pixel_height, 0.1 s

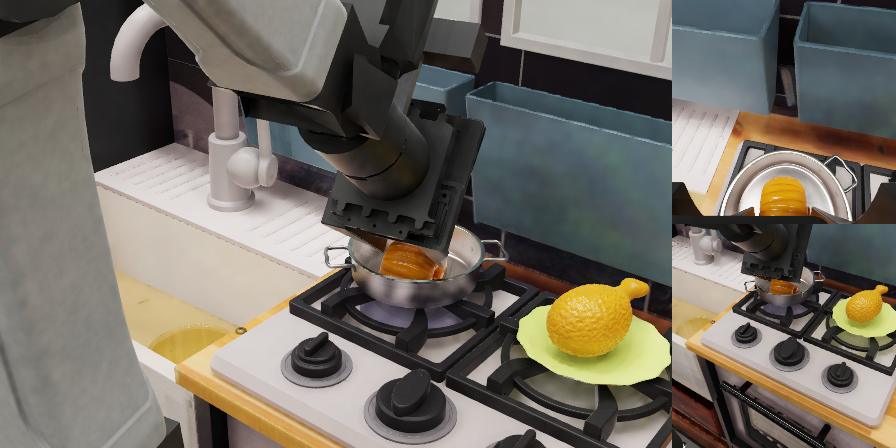R 58 345 619, 36 63 69, 89 0 -47, 49. Camera 398, 0 46 89, 100 0 0

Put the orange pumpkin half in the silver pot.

R410247055500500500502
